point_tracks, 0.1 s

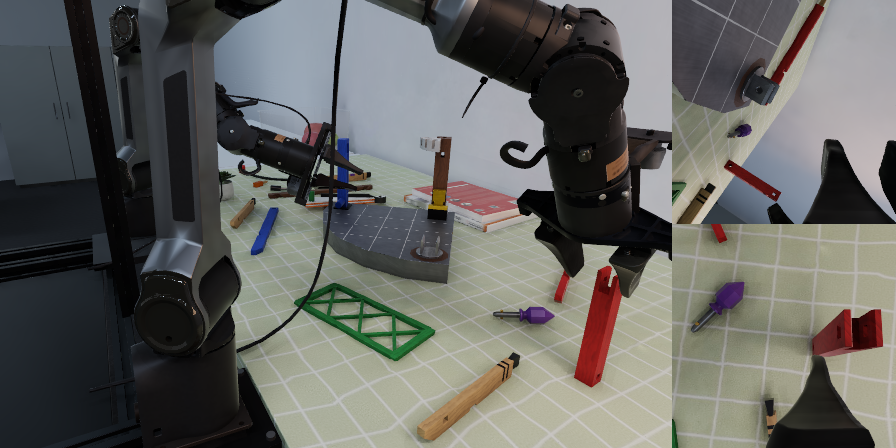R 262 47 441, 41 72 56, 56 28 -78, 45. L 29 -77 763, 94 34 0, 34 -94 3, 23. Camera 337, 0 -94 -34
0: (590.2, 177.3, 0.373)
1: (569.7, 260.3, 0.466)
2: (637.9, 284.6, 0.415)
10: (287.0, 154.7, 0.763)
11: (357.4, 167.0, 0.764)
12: (348.8, 190.6, 0.763)

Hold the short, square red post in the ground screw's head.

0: (591.9, 184.2, 0.379)
1: (575.8, 266.9, 0.467)
2: (631.9, 287.6, 0.425)
10: (286.9, 154.7, 0.763)
11: (357.4, 167.0, 0.764)
12: (348.8, 190.5, 0.763)
